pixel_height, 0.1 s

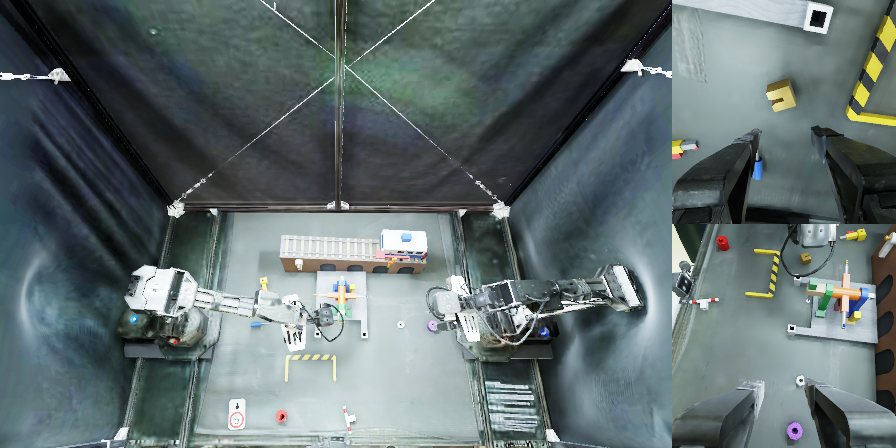R 243 943 200, -59 81 -6, -11 -1 99, 30. L -133 1154 216, -9 99 6, 18 7 -98, 37. Camera 1228, 0 90 44, 100 0 0

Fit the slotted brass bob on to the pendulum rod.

R433318285500500500501 L292329077504521506501
